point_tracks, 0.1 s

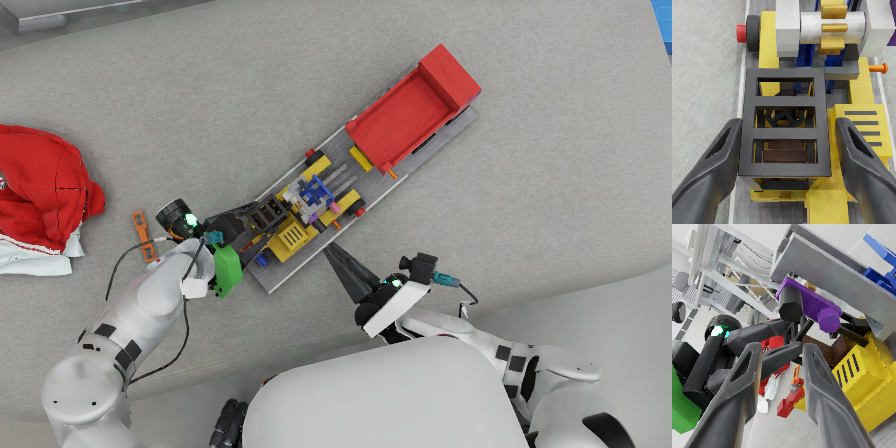R 3 36 905, -65 -75 5, 36 -26 90, 19. L -98 -5 933, 67 -50 55, 64 77 -7, 41. Camera 1023, 1 -9 -100
0: (400.6, 324.4, 0.899)
1: (332.6, 256.9, 0.887)
2: (343.8, 247.8, 0.923)
10: (188.6, 269.7, 0.867)
11: (275.2, 238.1, 0.930)
12: (246.1, 202.5, 0.935)

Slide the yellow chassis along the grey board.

0: (400.6, 324.6, 0.899)
1: (332.4, 257.2, 0.887)
2: (343.8, 247.9, 0.923)
10: (180.9, 272.8, 0.856)
11: (269.0, 240.1, 0.919)
12: (239.0, 203.8, 0.923)
